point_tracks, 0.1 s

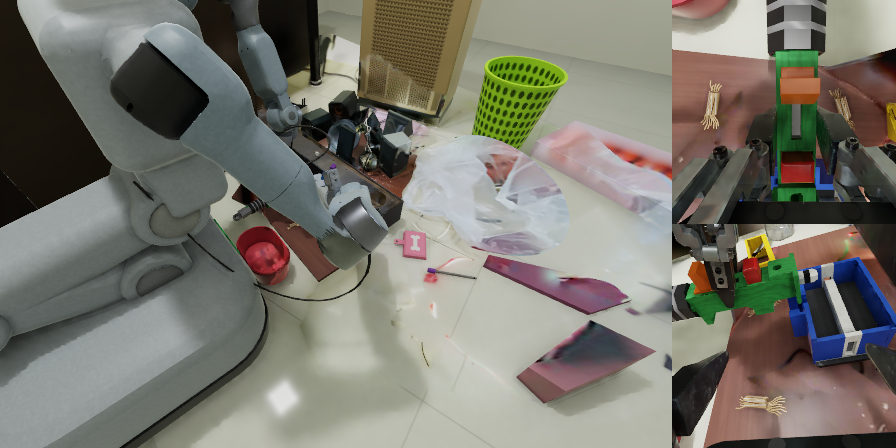R -120 -91 1165, -57 -6 82, 77 -38 51, 101. L -226 -106 1185, -20 79 59, -68 -54 49, 26. Camera 893, 0 -68 -74
0: (320.6, 198.6, 1.067)
1: (288.6, 204.4, 1.134)
2: (316.2, 193.2, 1.196)
10: (277.1, 165.8, 1.114)
11: (270.5, 191.9, 1.196)
12: (277.9, 198.1, 1.173)

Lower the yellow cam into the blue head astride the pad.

0: (319.7, 197.1, 1.072)
1: (288.4, 203.9, 1.141)
2: (315.7, 191.5, 1.201)
10: (277.1, 165.5, 1.116)
11: (272.6, 193.3, 1.191)
12: (275.8, 196.0, 1.182)
